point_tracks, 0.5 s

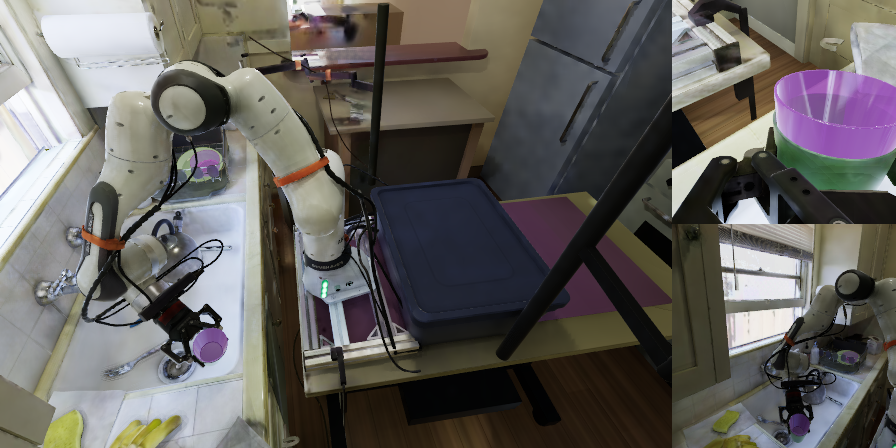R -295 311 801, 76 65 -1, -51 58 -63, 72. Camera 865, 0 -73 -69
0: (177.4, 319.9, 0.803)
1: (228.2, 337.1, 0.830)
2: (200.0, 368.6, 0.772)

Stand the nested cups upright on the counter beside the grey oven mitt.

0: (174.6, 349.5, 0.769)
1: (222.6, 371.0, 0.766)
2: (205.7, 391.5, 0.734)
